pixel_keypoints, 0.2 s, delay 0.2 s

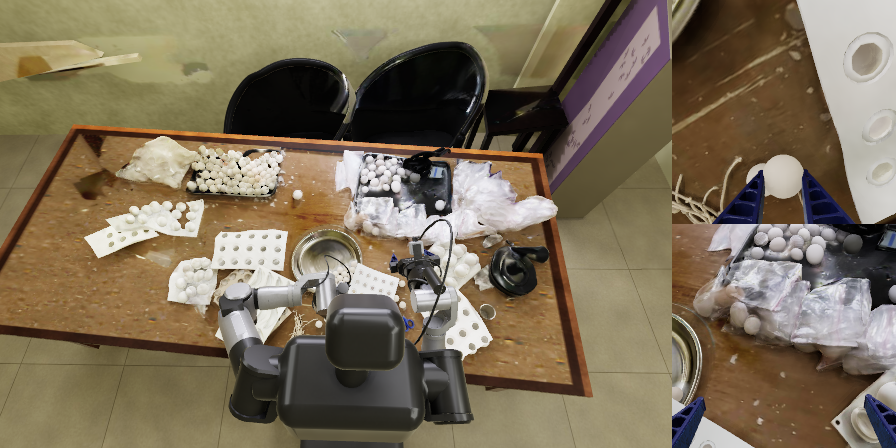R 257 102 1296, -10 -45 89, 99 -16 4, 103. L -32 353 1372, 3 47 88, 77 55 -32, 24. Camera 1426, -2 -48 -88

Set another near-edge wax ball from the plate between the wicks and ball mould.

L491632500496648501489640499
